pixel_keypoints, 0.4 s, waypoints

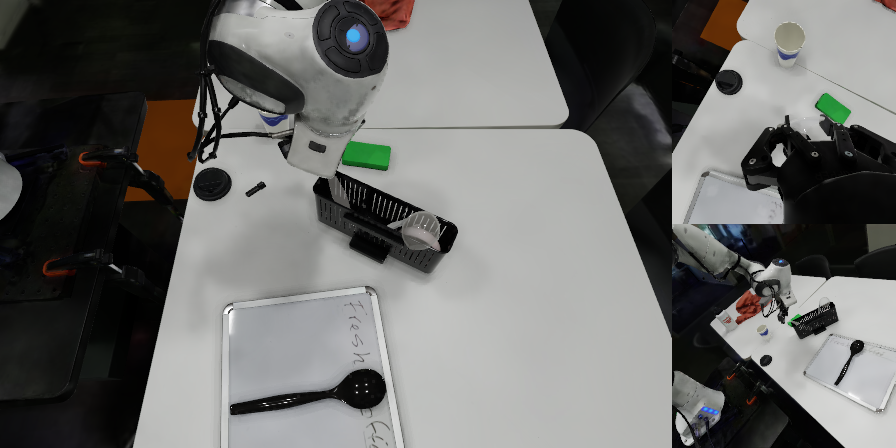R -34 -135 649, -14 7 99, 88 -44 16, 57. Camera 666, -1 -45 -89

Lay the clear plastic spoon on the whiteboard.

R488351493471392499489378490
